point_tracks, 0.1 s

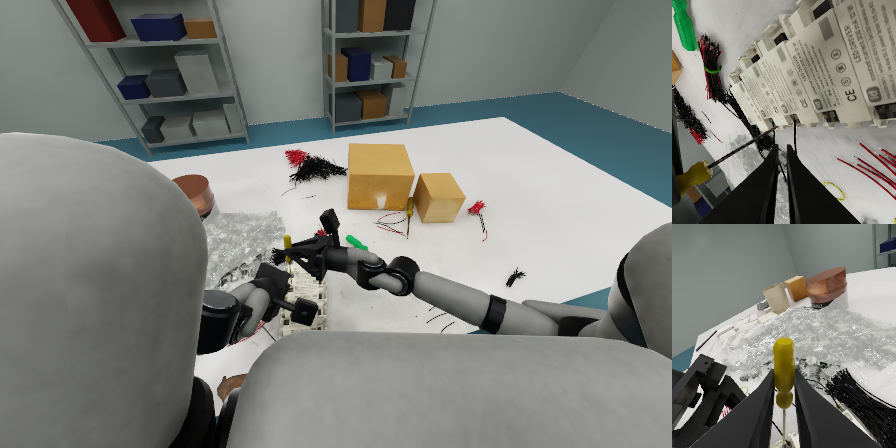R -103 61 546, -97 -14 20, 24 -39 89, 17. L -127 146 556, 14 12 98, -39 92 -6, 7. Base. Camera 573, 1 -69 -73
0: (341.8, 259.2, 0.523)
1: (287.7, 254.4, 0.530)
2: (294.3, 246.5, 0.563)
10: (258.1, 294.9, 0.438)
11: (279.7, 291.5, 0.555)
12: (284.3, 280.7, 0.557)
base: (0.000, 0.000, 0.000)

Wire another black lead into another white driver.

0: (341.7, 258.3, 0.520)
1: (289.0, 251.5, 0.536)
2: (292.6, 247.2, 0.553)
10: (256.5, 295.6, 0.431)
11: (278.4, 292.9, 0.547)
12: (283.2, 281.8, 0.549)
